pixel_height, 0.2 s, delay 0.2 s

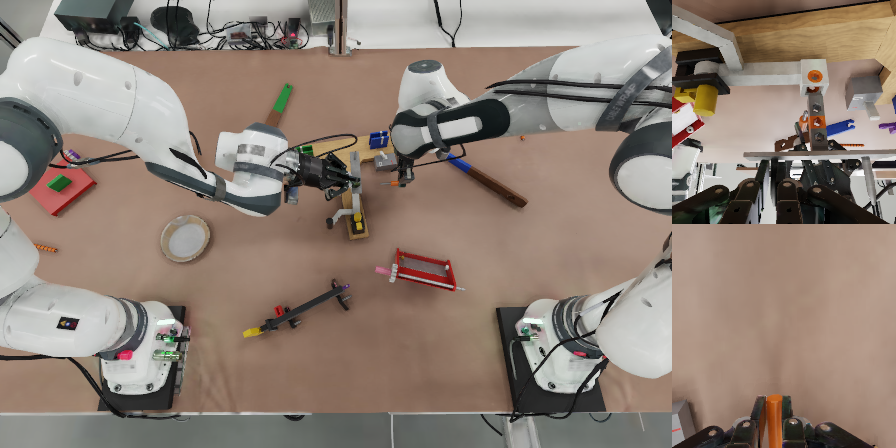R 182 868 459, 1 97 -26, 3 -26 -96, 13. L 41 782 413, 86 51 3, -4 1 100, 7. Camera 934, -1 94 35, 100 1 0

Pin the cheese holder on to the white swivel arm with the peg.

R402181067500500500487 L355183148500500500494
